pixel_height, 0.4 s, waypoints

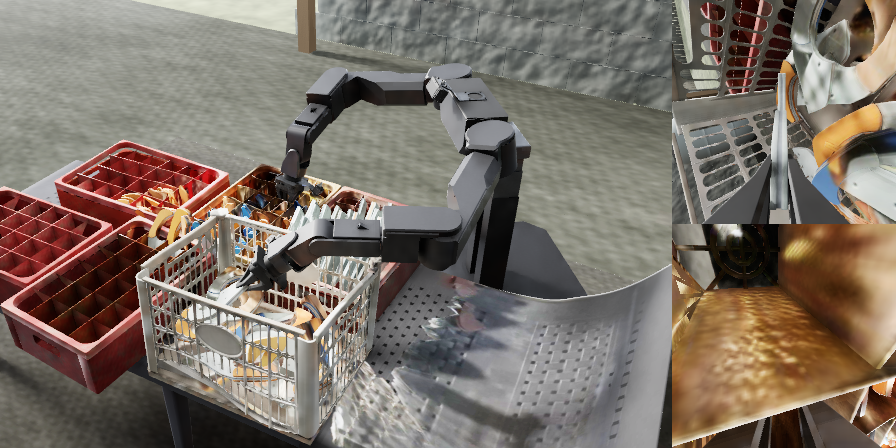R -155 1105 1717, -26 95 -18, -43 -28 -86, 18. L -214 973 1172, -80 60 -3, 60 80 4, 11. Camera 1198, 0 56 83, 100 0 0

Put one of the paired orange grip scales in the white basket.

R286208084500501499501 L243290217499499498489
